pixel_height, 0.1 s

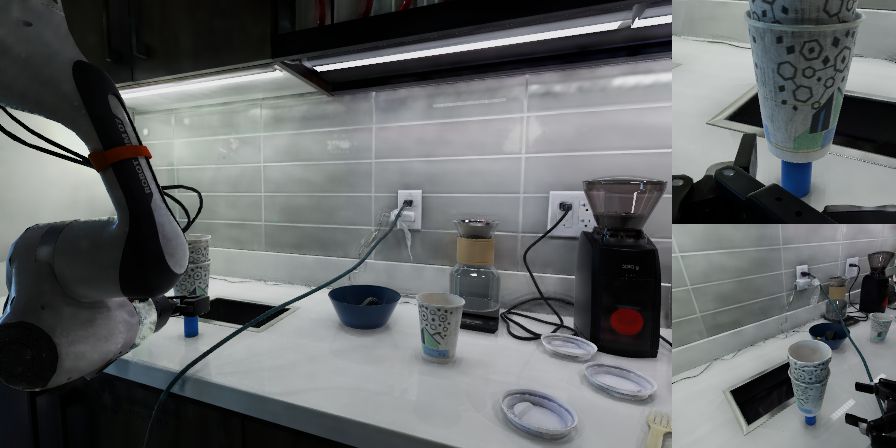R -302 209 660, -1 15 99, 100 0 1, 84. Camera 317, 0 9 100, 100 0 0

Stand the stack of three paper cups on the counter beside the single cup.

R182304093500500500500
